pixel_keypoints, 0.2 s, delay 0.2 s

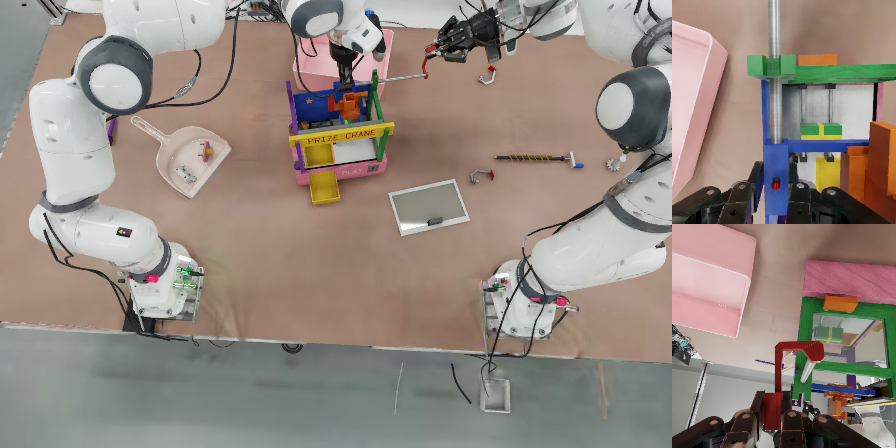R 262 -477 993, -87 22 44, 16 97 -18, 14. L 23 -396 1014, 2 31 95, 17 94 -31, 20. Camera 1090, 1 -32 -95

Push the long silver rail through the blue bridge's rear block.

R619219498575244497576253500 L508243500508295503508287497
